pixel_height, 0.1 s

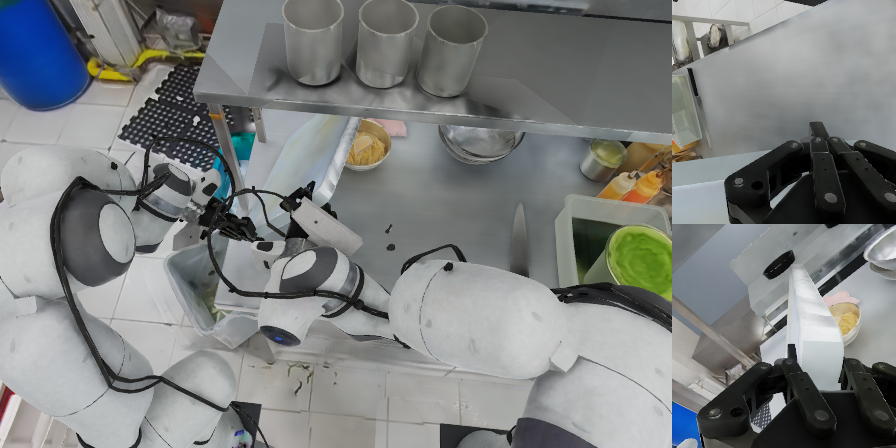R -20 791 503, 15 26 95, 76 59 -28, 35. L -168 991 486, 72 68 -17, -64 74 20, 0. Camera 1083, 2 88 48, 100 -2 0

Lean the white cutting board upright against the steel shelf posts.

R325187285496494499466 L264233087501494499501
